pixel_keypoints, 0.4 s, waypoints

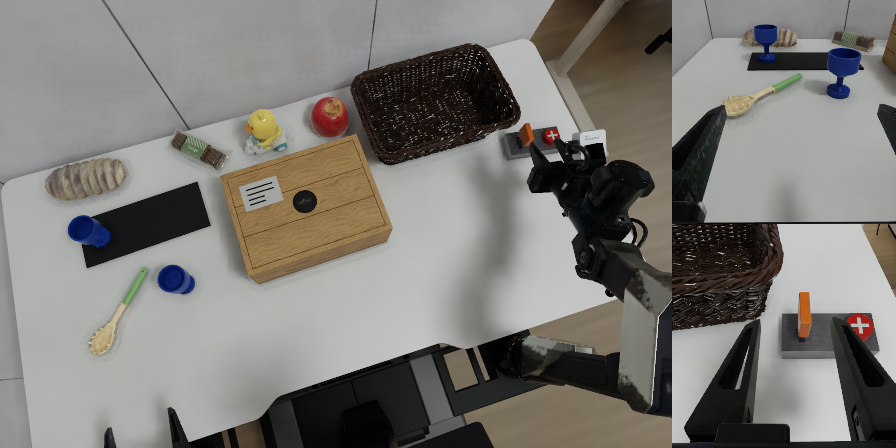R 374 -138 786, -13 -77 62, 99 -14 3, 41. L -302 312 684, -31 -91 26, 95 -30 6, 92. Camera 855, 0 -27 -96

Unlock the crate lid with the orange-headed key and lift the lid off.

R739444534694380535723374535 L321893496340784496270819496
